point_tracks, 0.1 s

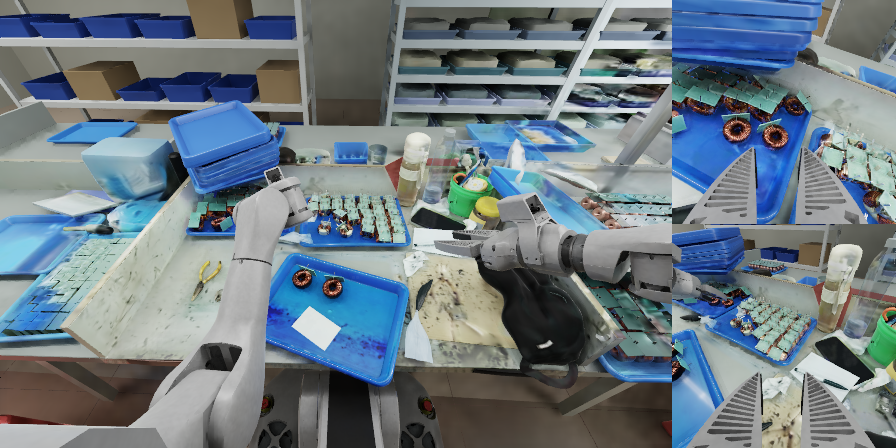R 266 38 637, -41 -2 91, 86 -34 38, 53. L -155 -44 832, -20 -1 98, 91 -38 18, 59. Base. Camera 580, 0 -75 -66
0: (498.0, 244.4, 0.528)
1: (438.1, 245.7, 0.623)
2: (459.7, 234.6, 0.651)
10: (286.1, 207.7, 0.714)
11: (297.3, 205.0, 0.839)
12: (273.2, 214.6, 0.825)
base: (0.000, 0.000, 0.000)

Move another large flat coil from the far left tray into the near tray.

0: (498.0, 244.4, 0.529)
1: (437.8, 245.8, 0.623)
2: (459.9, 234.5, 0.652)
10: (285.8, 206.4, 0.719)
11: (296.7, 203.9, 0.844)
12: (272.3, 213.8, 0.828)
